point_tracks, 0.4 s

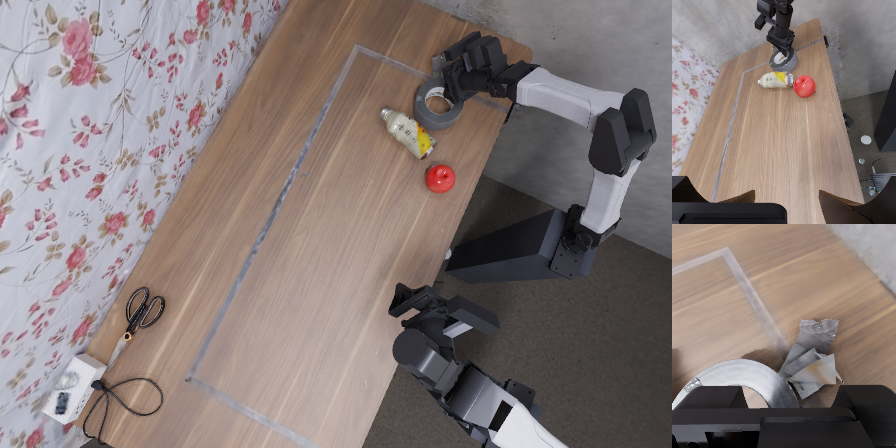R 324 -369 1039, -35 -36 86, 82 -56 9, 29. L 155 145 744, 7 -69 72, 82 45 34, 72. Camera 987, 0 -18 -98
0: (480.1, 95.9, 0.935)
1: (444.0, 97.7, 1.036)
2: (457.6, 88.6, 1.041)
10: (418.0, 351.4, 0.657)
11: (429.5, 304.4, 0.760)
12: (395.4, 286.9, 0.728)

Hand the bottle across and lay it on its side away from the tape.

0: (480.0, 96.2, 0.936)
1: (440.8, 100.4, 1.037)
2: (460.6, 87.2, 1.044)
10: (417.8, 351.5, 0.657)
11: (429.6, 304.4, 0.760)
12: (395.3, 286.8, 0.728)
